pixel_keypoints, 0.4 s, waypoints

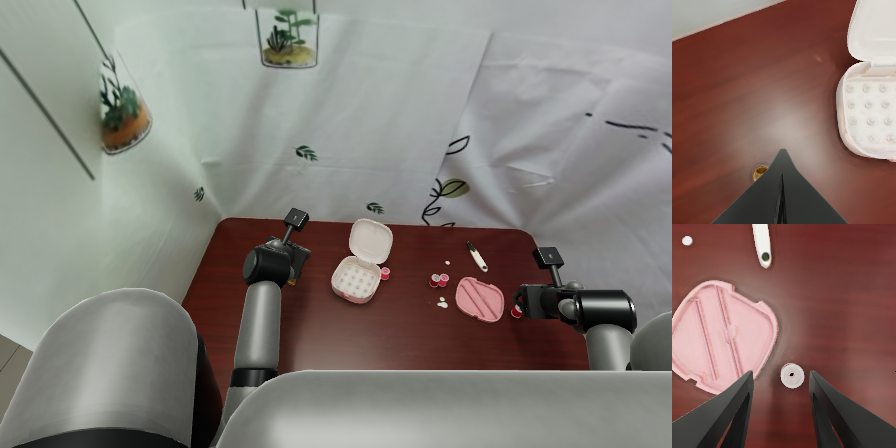R 436 171 693, -1 17 99, 100 -3 1, 40. L -89 83 742, 31 12 94, 88 34 -34, 0. Base. Camera 697, 0 -69 -72

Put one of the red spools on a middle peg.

R730634510678621511706622508 L440549500 B500500500
